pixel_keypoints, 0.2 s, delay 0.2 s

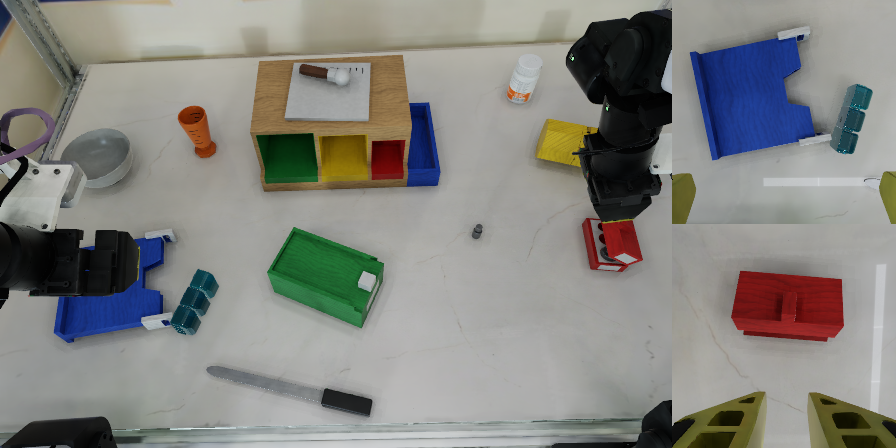R 350 -25 603, 30 53 80, -4 84 -54, 19. L -281 45 509, 1 14 99, 100 0 -1, 93. Camera 619, -5 -54 -84

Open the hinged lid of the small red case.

R783377512783440502794498480 L166549500
